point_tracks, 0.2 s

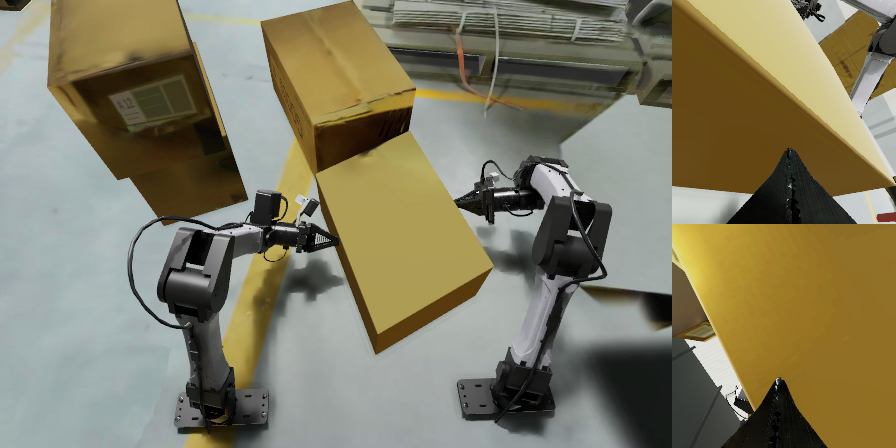R 297 -52 963, -95 5 32, 21 85 48, 0. L -4 42 942, 99 14 6, 5 12 -99, 0. Camera 940, -2 -55 -83
0: (507.4, 199.7, 0.925)
1: (454.8, 199.7, 0.958)
2: (455.3, 206.7, 0.968)
10: (285.5, 234.5, 0.934)
11: (334.7, 241.8, 0.932)
12: (334.4, 240.5, 0.951)

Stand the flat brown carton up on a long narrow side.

0: (498.1, 195.9, 0.922)
1: (445.9, 194.2, 0.944)
2: (445.9, 201.6, 0.954)
10: (295.9, 224.4, 0.921)
11: (345.8, 232.1, 0.915)
12: (345.6, 229.5, 0.934)
